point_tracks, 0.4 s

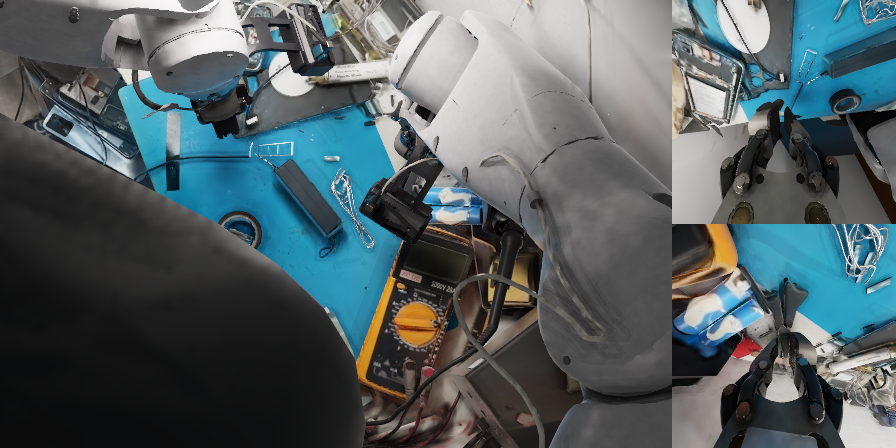R 103 -89 948, 0 16 99, -85 -53 9, 15. L -118 -119 891, -1 16 99, 32 94 -15, 0. Camera 934, 0 -16 -99
0: (439.7, 115.1, 0.829)
1: (439.9, 153.7, 0.946)
2: (413.7, 137.8, 0.949)
10: (208.6, 74.6, 0.773)
11: (227.7, 121.3, 0.890)
12: (222.1, 104.2, 0.893)

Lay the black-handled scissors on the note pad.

0: (428.4, 109.0, 0.830)
1: (424.4, 145.0, 0.947)
2: (409.4, 135.8, 0.949)
10: (208.3, 75.3, 0.773)
11: (227.4, 122.1, 0.889)
12: (221.8, 104.9, 0.893)
